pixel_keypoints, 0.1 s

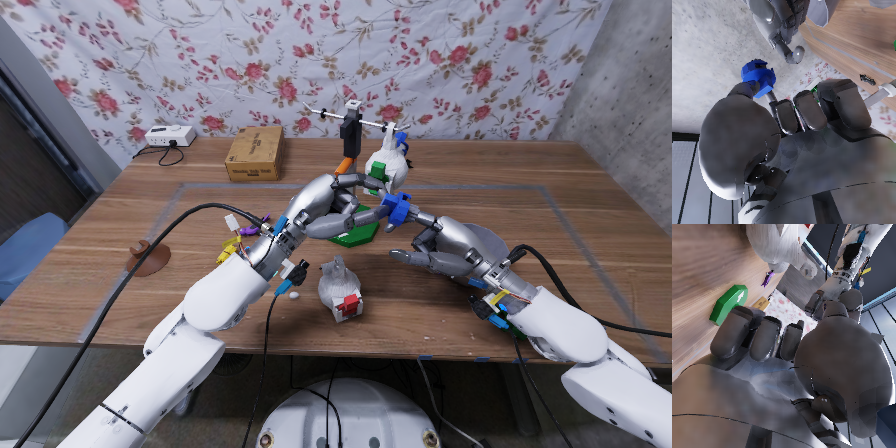R 95 30 489, -100 8 1, 5 70 -71, 41, tips -43 -135 237, -42 -186 237, -13 -138 139, 5 -143 129, 24 -148 124. L 76 -31 440, 99 10 -6, 11 -71 69, 10, tips -51 158 221, -51 176 222, -25 148 130, -6 152 122, 12 163 111. Camera 538, -1 -69 -73

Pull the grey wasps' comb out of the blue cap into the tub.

R661549456588501455592541433t500500500i500500500m500500500 L478461509556461493556474510t500500500i500500500
